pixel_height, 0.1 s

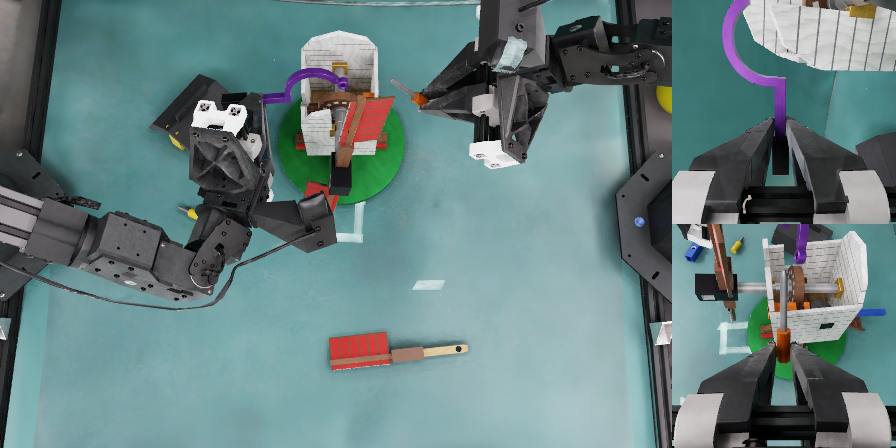R 86 568 255, -77 63 7, 10 0 100, 9. L -96 592 261, 23 27 93, 6 95 -29, 8. Camera 786, -2 98 22, 100 2 0

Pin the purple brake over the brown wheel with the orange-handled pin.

R428101217500500500491 L267099195508501502492
